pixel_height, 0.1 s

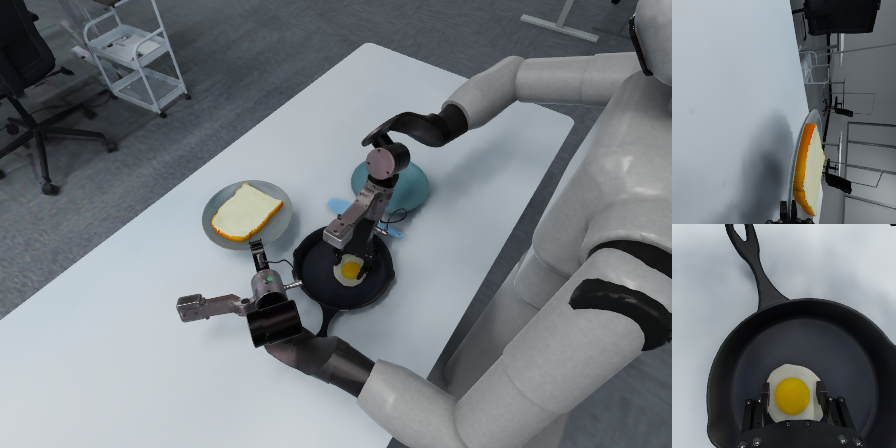R 30 749 446, -28 89 -38, -81 0 58, 53. L -172 713 473, -30 42 86, -14 -91 39, 3. Camera 788, 0 80 60, 100 0 0

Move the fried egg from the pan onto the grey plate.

R350266039500500500499 L257246075500500500497
